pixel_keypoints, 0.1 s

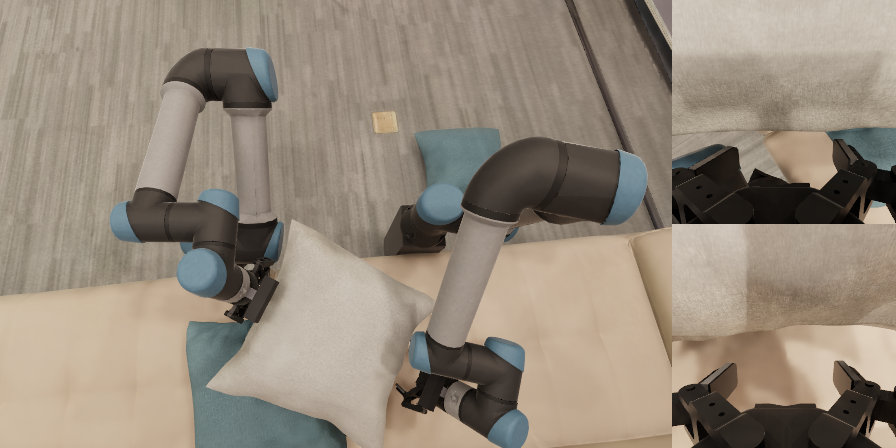R 178 373 911, -54 -7 84, 45 -87 22, 85. L -185 170 856, 14 32 94, -44 87 -23, 85. Camera 1534, 0 -30 -95

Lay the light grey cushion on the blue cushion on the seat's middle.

R604748490559749490576686491 L398610491410649493429588491
